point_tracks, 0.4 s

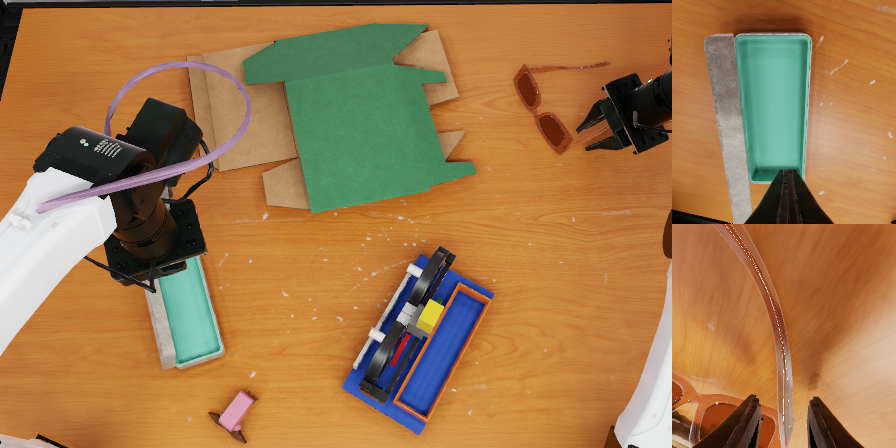R 368 -127 948, -42 27 87, 41 91 -8, 27. L -194 49 777, 1 39 92, 95 -30 12, 0. Camera 850, -2 -40 -92
0: (659.8, 101.0, 0.843)
1: (582.5, 122.2, 0.950)
2: (596.7, 150.9, 0.946)
10: (144.3, 226.1, 0.666)
11: (180.8, 262.4, 0.778)
12: (164.3, 267.6, 0.776)

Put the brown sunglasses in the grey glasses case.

0: (656.6, 104.8, 0.849)
1: (578.7, 125.4, 0.953)
2: (592.8, 153.9, 0.950)
10: (148.4, 225.8, 0.671)
11: (185.1, 263.5, 0.782)
12: (168.8, 268.8, 0.779)
